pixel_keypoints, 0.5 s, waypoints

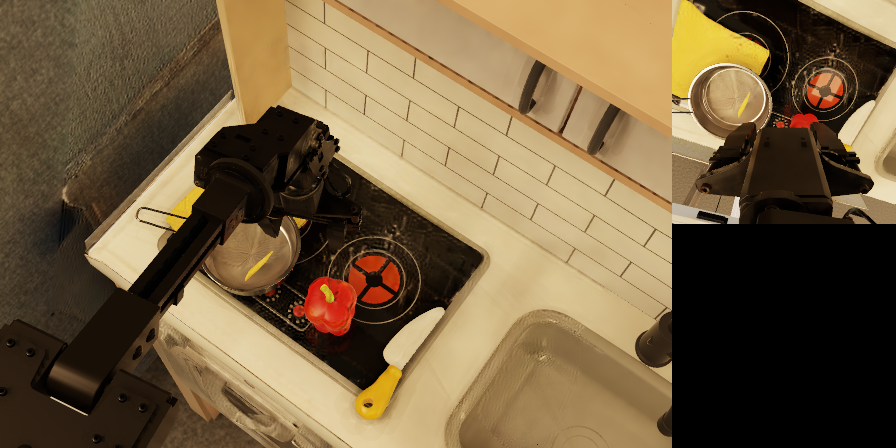R -26 3 817, 5 41 91, 97 20 -14, 48. Camera 861, 0 -41 -91

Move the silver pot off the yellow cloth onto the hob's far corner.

R456431569430516556498517565
